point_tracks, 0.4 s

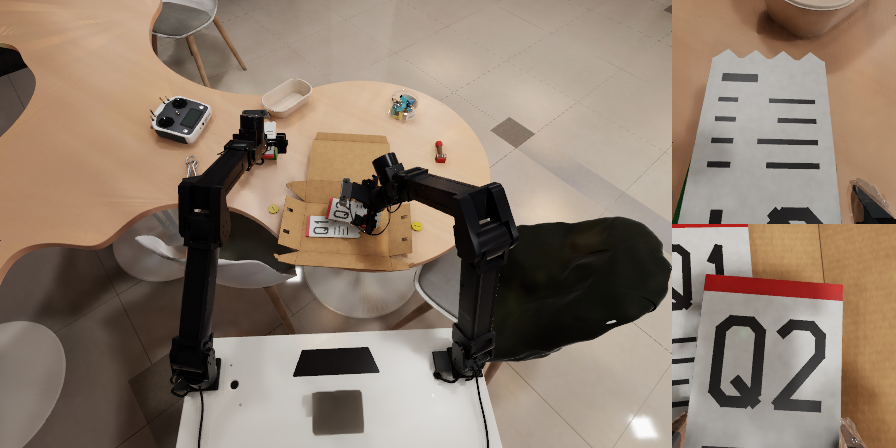R 56 -35 1004, -54 28 79, 19 -88 44, 70. L -231 -260 1118, -2 -33 94, 100 -2 2, 87. Camera 875, 1 -53 -85
0: (382.9, 197.3, 0.909)
1: (353.0, 225.5, 0.984)
2: (358.2, 198.4, 1.024)
10: (255.8, 146.7, 1.005)
11: (280.1, 141.8, 1.119)
12: (246.2, 142.3, 1.117)

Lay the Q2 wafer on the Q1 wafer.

0: (378.8, 197.6, 0.907)
1: (350.4, 228.7, 0.976)
2: (352.3, 203.5, 1.017)
10: (255.8, 146.6, 1.004)
11: (280.1, 141.7, 1.118)
12: (246.0, 142.3, 1.117)
